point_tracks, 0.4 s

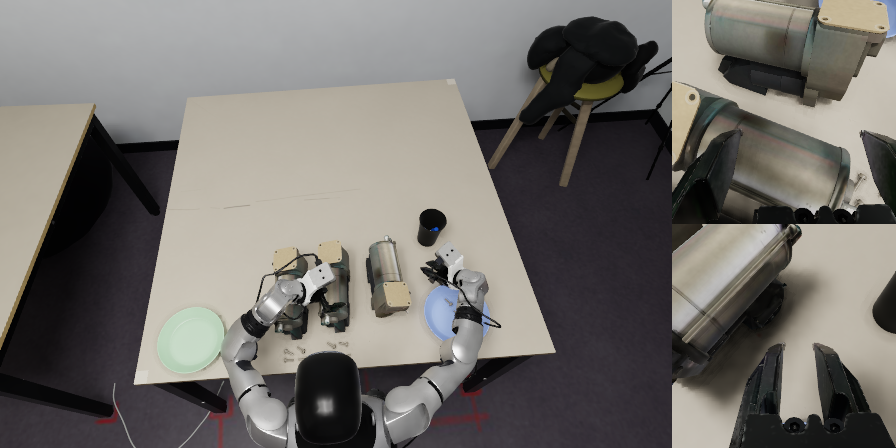R 254 120 1149, -53 -17 83, 75 -56 36, 19. L 2 172 1062, 73 6 68, 37 80 -48, 81. Camera 1174, -2 -52 -85
0: (459.2, 278.8, 1.049)
1: (421.4, 270.8, 1.142)
2: (430.8, 262.5, 1.156)
10: (300.3, 292.3, 0.980)
11: (344.2, 307.3, 1.038)
12: (329.7, 273.4, 1.086)

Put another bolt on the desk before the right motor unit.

0: (471.1, 289.6, 1.042)
1: (433.9, 278.5, 1.139)
2: (444.5, 270.7, 1.152)
10: (273.3, 301.8, 0.975)
11: (321.7, 308.3, 1.033)
12: (303.8, 275.4, 1.076)
